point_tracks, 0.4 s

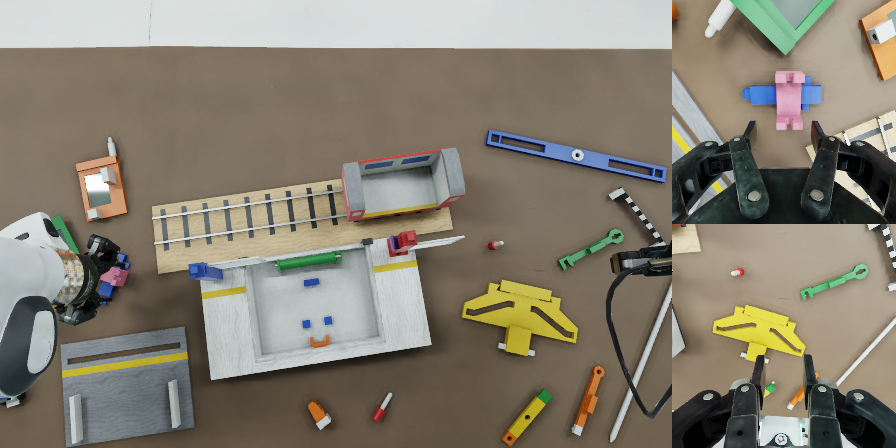R 393 53 616, -2 15 99, 100 -7 3, 30. L -389 99 804, 0 14 99, 30 -95 14, 58. Camera 873, 1 -15 -99
0: (704.4, 257.2, 0.497)
1: (612.9, 265.5, 0.615)
2: (650.0, 262.7, 0.617)
10: (72.9, 279.4, 0.685)
11: (119.8, 259.6, 0.809)
12: (103.6, 302.8, 0.799)

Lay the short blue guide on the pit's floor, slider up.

0: (704.4, 257.2, 0.497)
1: (613.1, 265.4, 0.615)
2: (650.0, 262.6, 0.617)
10: (83.9, 275.2, 0.715)
11: (127.6, 257.2, 0.839)
12: (111.8, 299.0, 0.828)
